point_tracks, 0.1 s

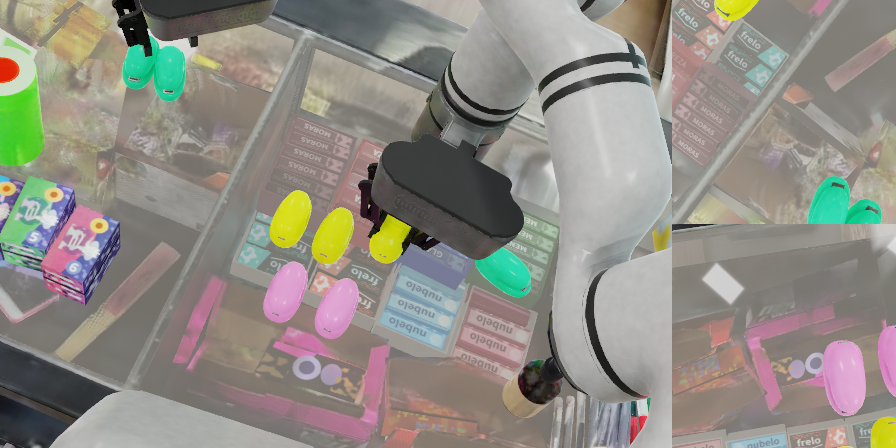R 49 8 773, -24 47 85, -88 -47 2, 23. L -154 -173 814, -15 30 94, -94 25 -23, 38. Camera 709, 19 -50 -85
0: (438.0, 159.1, 0.672)
1: (414.0, 244.3, 0.773)
2: (370.4, 220.9, 0.774)
10: (165.0, -38.5, 0.701)
11: (137.9, 43.1, 0.808)
12: (199.9, 30.7, 0.821)

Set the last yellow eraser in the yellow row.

0: (433.8, 163.1, 0.676)
1: (398.9, 241.0, 0.777)
2: (378.9, 230.3, 0.778)
10: (168.8, -28.7, 0.709)
11: (141.3, 50.6, 0.816)
12: (202.9, 38.2, 0.829)
